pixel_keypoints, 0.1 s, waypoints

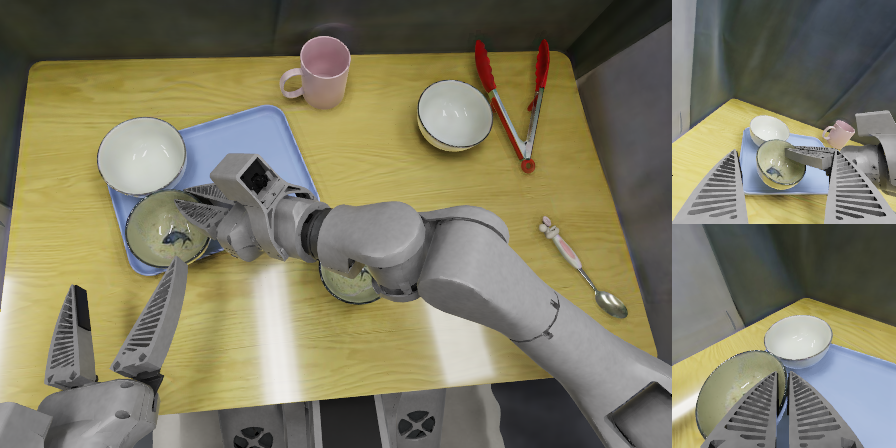R -212 -34 582, -80 -18 57, 49 -75 45, 12. L -230 64 446, -9 -78 62, 95 -26 -19, 119. Camera 640, 7 -29 -96

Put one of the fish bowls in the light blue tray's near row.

R406484522347472523356457513 L263756500346565501243606499
